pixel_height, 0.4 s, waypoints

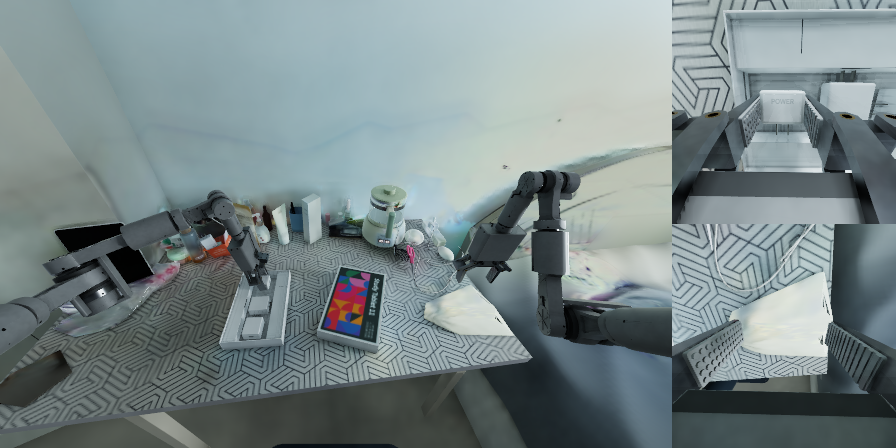R 411 533 456, 0 100 3, 100 0 0, 81. L -244 608 515, 18 98 1, 6 0 -100, 41. Base. Camera 650, 0 58 81, 100 0 0

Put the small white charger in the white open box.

R473280117500500500500 L265285025500500500513 B500500500
